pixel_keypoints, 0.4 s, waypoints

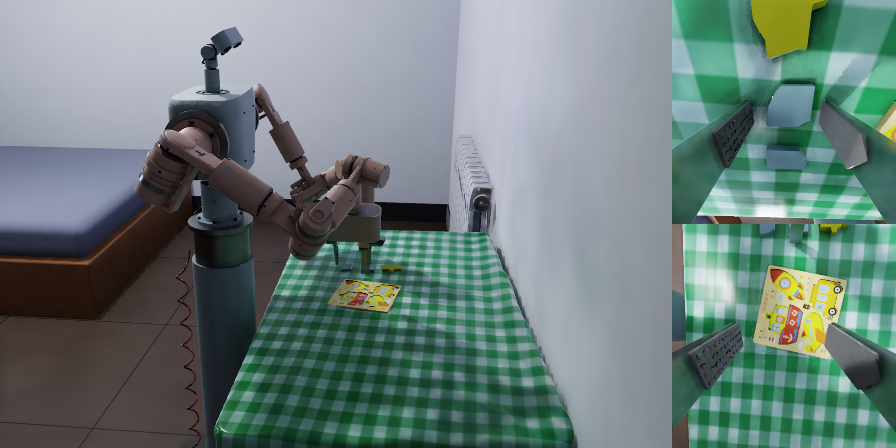R 47 98 1869, 3 74 67, 100 4 -9, 81. L 95 130 2138, 0 94 35, -10 35 -93, 65. Camera 869, 0 -94 -34

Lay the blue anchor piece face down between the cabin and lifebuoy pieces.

R516505500498551500536554500 L530486492529549488532530496
